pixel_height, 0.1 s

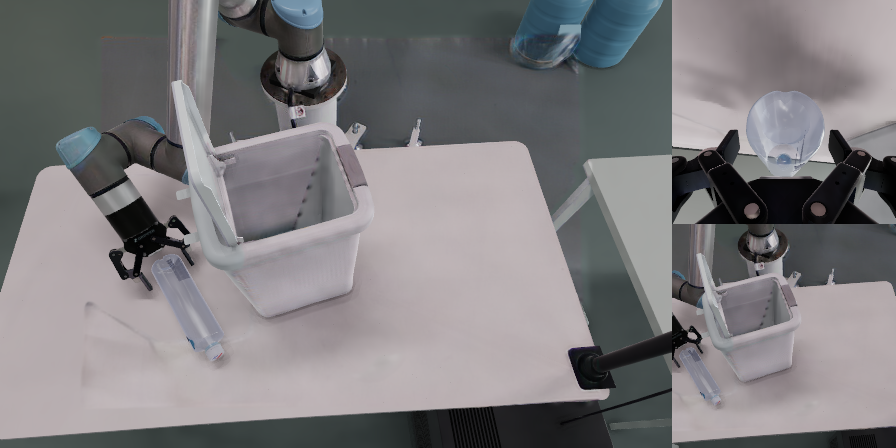R -339 822 312, 41 71 -57, 81 0 58, 88. Camera 858, 0 89 47, 100 1 0

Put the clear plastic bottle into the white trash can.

R174278027500501500460
